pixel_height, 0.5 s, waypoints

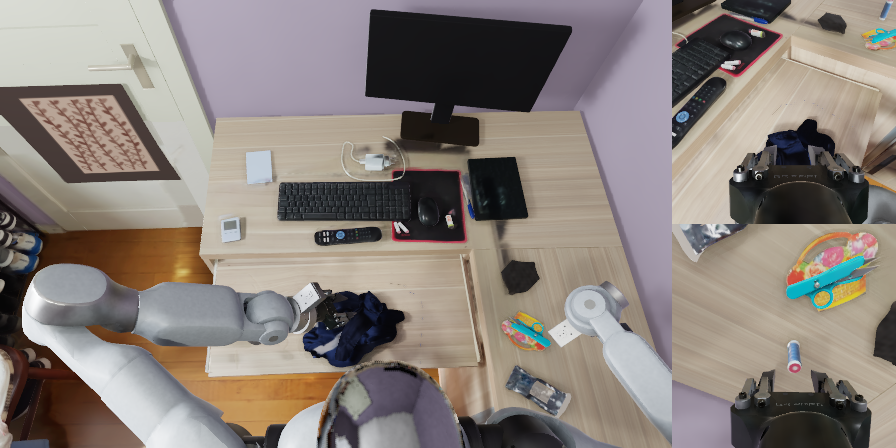R 589 1153 326, 37 90 22, -52 1 85, 46. L 19 1137 354, 56 77 32, 50 0 -87, 42. Camera 1314, -1 89 46, 100 1 0

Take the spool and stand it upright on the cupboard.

R587313210501500500501 L349306178500500500501
